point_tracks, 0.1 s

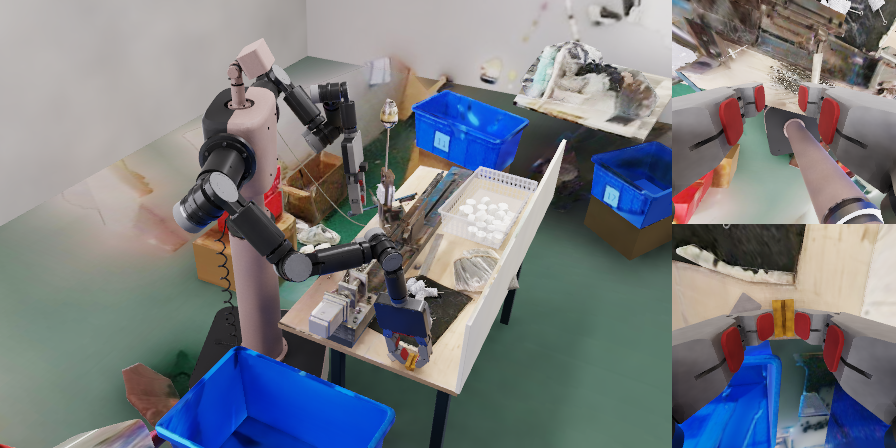R 227 407 1754, 21 76 62, 87 14 -47, 21. L 83 -60 2101, 13 90 42, -25 44 -86, 56. Camera 1346, 0 -83 -56
0: (406.9, 335.2, 1.680)
1: (406.0, 359.4, 1.764)
2: (418.9, 362.9, 1.745)
10: (355.5, 175.6, 2.050)
11: (357.0, 211.6, 2.068)
12: (361.5, 202.8, 2.133)

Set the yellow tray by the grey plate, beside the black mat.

0: (407.9, 335.0, 1.679)
1: (403.6, 358.6, 1.767)
2: (422.8, 363.7, 1.739)
10: (355.4, 175.6, 2.050)
11: (357.0, 211.5, 2.069)
12: (361.4, 202.8, 2.133)
